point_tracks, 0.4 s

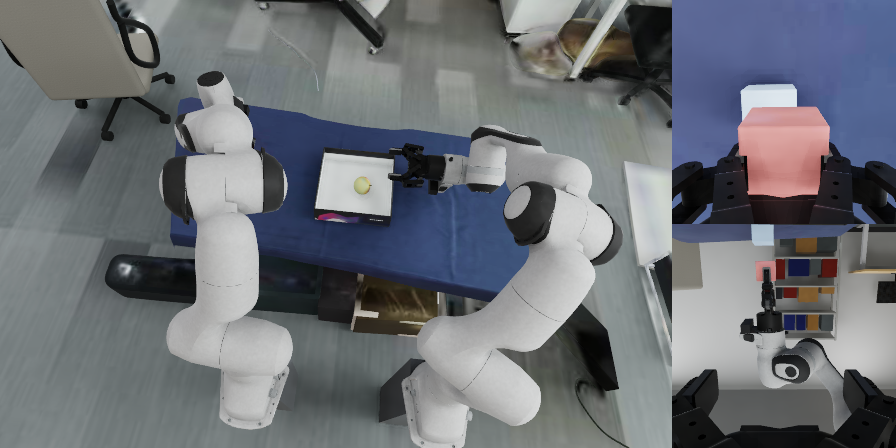R 164 -182 1209, -99 -10 3, -10 87 -47, 85. L -316 -225 1320, 1 45 89, 99 10 -6, 39. Camera 1197, 2 -47 -88
0: (430.6, 167.4, 1.205)
1: (391.3, 149.7, 1.234)
2: (390.0, 177.8, 1.184)
10: (230.6, 131.4, 1.213)
11: (248.4, 156.1, 1.318)
12: (230.8, 154.5, 1.322)

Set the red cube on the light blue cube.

0: (430.8, 166.9, 1.206)
1: (391.4, 149.3, 1.234)
2: (390.1, 177.2, 1.184)
10: (229.1, 133.1, 1.224)
11: (239.8, 157.9, 1.329)
12: (233.9, 157.3, 1.329)
